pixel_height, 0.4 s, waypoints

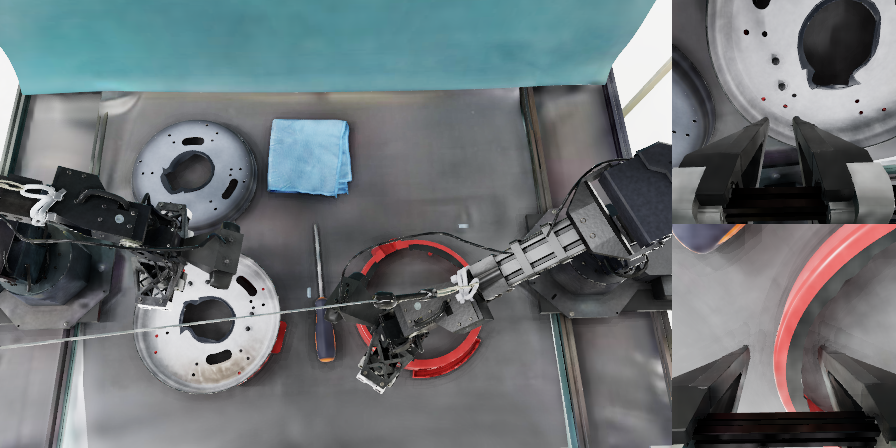R 94 927 107, -7 99 -11, 54 13 83, 52. L -242 835 225, -1 100 0, -11 0 -99, 17. Camera 958, 1 94 34, 100 -1 0

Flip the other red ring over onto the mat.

R387354030500500500497 L180271124500500499501
